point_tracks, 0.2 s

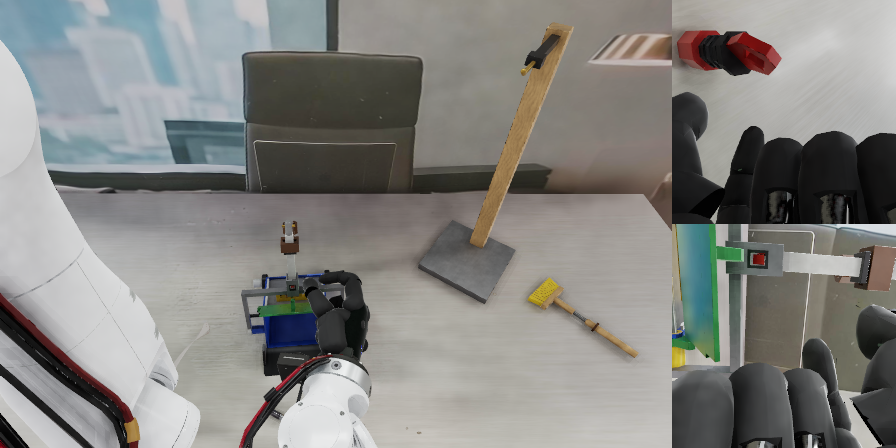R -27 86 617, -55 -77 33, -54 3 -84, 24, tips -18 -131 192, -8 -161 192, -19 -117 104, -8 -115 99, 5 -116 88. L -329 261 587, -34 82 47, -56 -58 59, 29, tips -20 136 200, -14 168 193, -13 122 113, 1 121 103, 13 122 90. Camera 695, 0 -69 -73
0: (363.9, 350.3, 0.578)
1: (326.4, 279.0, 0.636)
2: (309.5, 283.3, 0.598)
3: (-0.018, -0.131, 0.192)
4: (-0.008, -0.161, 0.192)
5: (-0.019, -0.117, 0.104)
6: (-0.008, -0.115, 0.099)
7: (0.005, -0.116, 0.088)
10: (113.9, 349.7, 0.531)
11: (102.7, 392.0, 0.602)
12: (110.6, 420.8, 0.572)
13: (-0.020, 0.136, 0.200)
14: (-0.014, 0.168, 0.193)
15: (-0.013, 0.122, 0.113)
16: (0.001, 0.121, 0.103)
17: (0.013, 0.122, 0.090)

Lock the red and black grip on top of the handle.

0: (363.8, 350.3, 0.578)
1: (326.6, 278.9, 0.636)
2: (308.9, 283.4, 0.597)
3: (-0.017, -0.131, 0.192)
6: (-0.009, -0.115, 0.098)
10: (114.4, 357.3, 0.531)
11: (99.9, 395.5, 0.602)
12: (106.6, 427.4, 0.571)
